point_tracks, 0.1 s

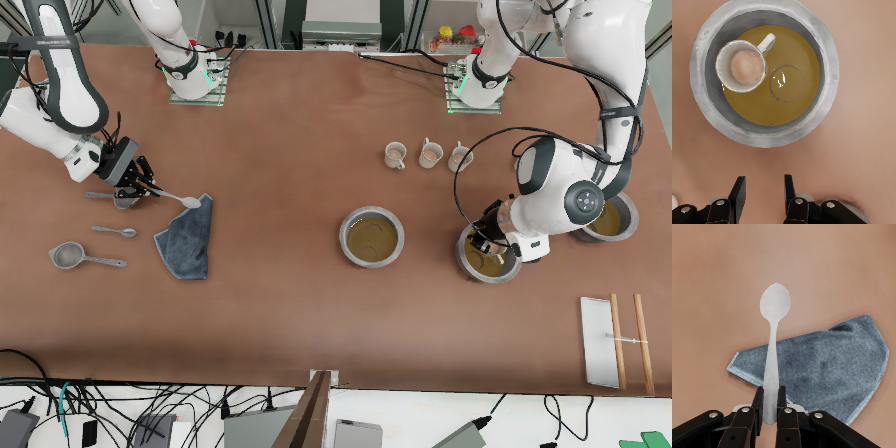R -511 -92 953, 47 43 77, -28 90 -34, 15. L 364 19 883, -9 16 98, -47 87 -19, 36. Camera 1037, 0 -32 -95
0: (114.1, 167.7, 0.861)
1: (158.3, 186.2, 0.959)
2: (152.7, 196.8, 0.948)
10: (500.9, 223.5, 0.765)
11: (470.7, 240.5, 0.878)
12: (479.1, 221.9, 0.888)

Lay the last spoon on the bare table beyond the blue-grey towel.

0: (83.6, 174.8, 0.879)
1: (130.0, 194.0, 0.972)
2: (126.6, 200.3, 0.965)
10: (520.8, 242.4, 0.794)
11: (492.9, 254.2, 0.910)
12: (502.8, 237.3, 0.915)
